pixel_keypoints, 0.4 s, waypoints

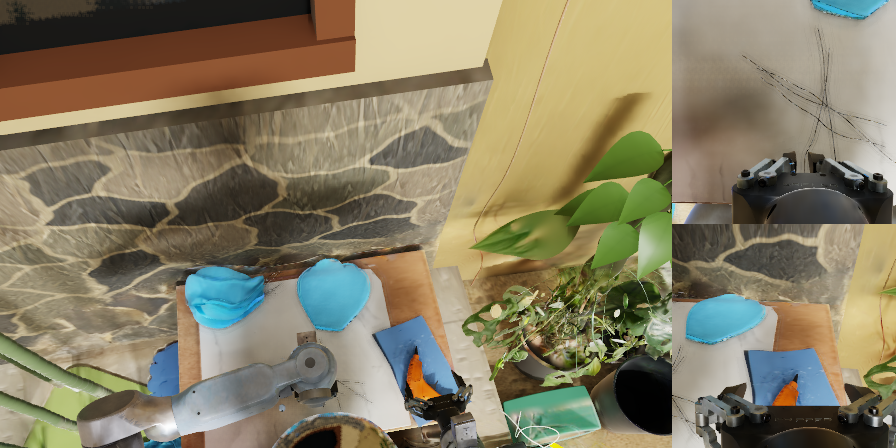R 206 338 1262, -17 -42 89, 98 -20 9, 103. L -41 400 1294, 1 46 89, 99 -13 5, 15. Camera 1384, -1 -47 -88

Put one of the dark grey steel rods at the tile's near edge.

L502744515508757515497763514
